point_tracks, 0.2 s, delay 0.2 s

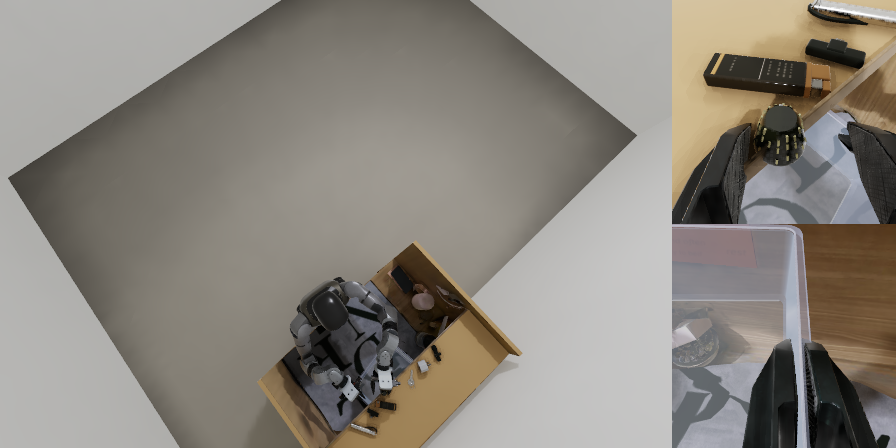R 113 725 1300, 74 67 12, -64 74 -19, 4. L 176 664 1225, -5 98 17, -100 -4 -2, 54. Camera 1730, 0 -26 -97
0: (342.0, 380.4, 1.285)
1: (364.9, 395.4, 1.302)
2: (361.3, 400.2, 1.297)
10: (383.0, 365.1, 1.204)
11: (371.5, 392.4, 1.224)
12: (390.1, 393.1, 1.226)

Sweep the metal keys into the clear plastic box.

0: (342.0, 380.4, 1.285)
1: (364.5, 395.8, 1.302)
2: (361.5, 399.8, 1.298)
10: (379.6, 362.6, 1.196)
11: (365.5, 390.1, 1.210)
12: (384.1, 392.8, 1.209)
